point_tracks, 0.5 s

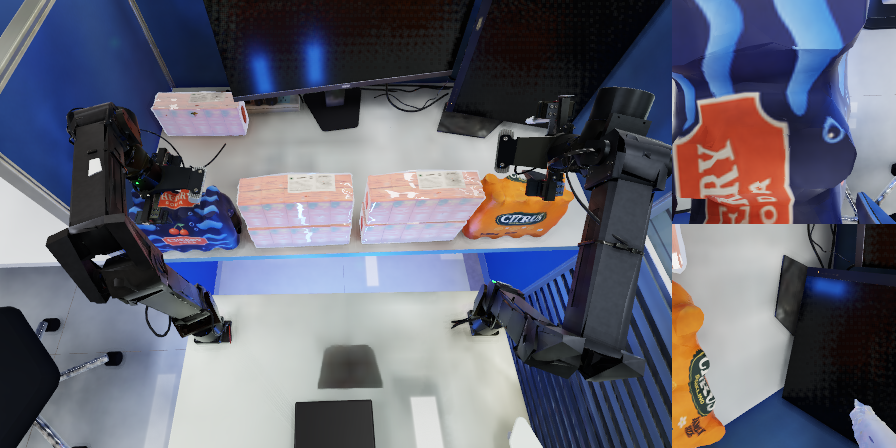R 365 -143 670, -3 -28 96, -1 -96 -28, 87. L -352 -47 778, 9 42 90, -1 91 -42, 87. Camera 828, 1 -47 -88
0: (575.2, 153.0, 0.554)
1: (528.2, 176.1, 0.684)
2: (536.5, 117.3, 0.655)
10: (140.9, 171.7, 0.670)
11: (167.7, 224.8, 0.756)
12: (177.8, 181.0, 0.800)

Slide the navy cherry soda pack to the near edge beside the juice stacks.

0: (575.1, 153.1, 0.554)
1: (528.1, 176.3, 0.685)
2: (536.4, 117.3, 0.655)
10: (140.1, 170.8, 0.668)
11: (167.3, 223.4, 0.756)
12: (176.8, 179.1, 0.799)
